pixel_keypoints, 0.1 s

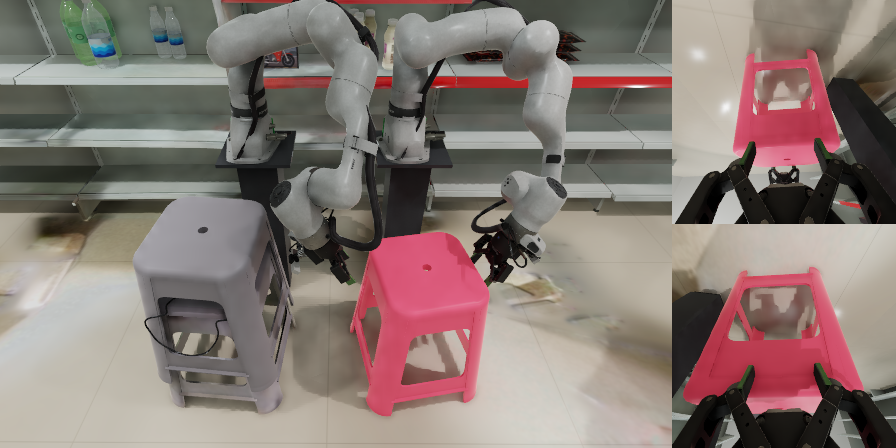R 429 152 1238, -42 73 54, 16 65 -75, 86. L 38 134 1164, 50 61 62, -16 -64 76, 86. Camera 1349, 0 -77 -64

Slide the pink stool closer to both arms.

R663540502630561501644600501 L492535500510551500518590499
